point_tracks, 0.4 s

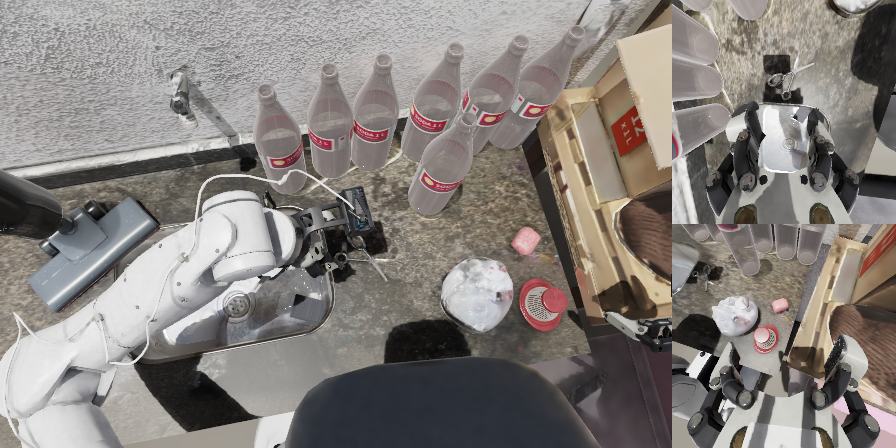R 466 105 709, -39 -52 76, 88 -46 13, 120. L -8 36 786, 47 8 88, 27 94 -23, 63. Camera 1053, 0 -30 -95
0: (716.2, 348.3, 0.618)
1: (600.9, 314.1, 0.700)
2: (672.5, 270.4, 0.718)
10: (292.4, 242.0, 0.680)
11: (337.6, 268.2, 0.776)
12: (324.8, 222.7, 0.795)

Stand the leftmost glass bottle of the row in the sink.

10: (252.8, 222.6, 0.640)
11: (312.3, 241.9, 0.736)
12: (290.3, 196.8, 0.752)
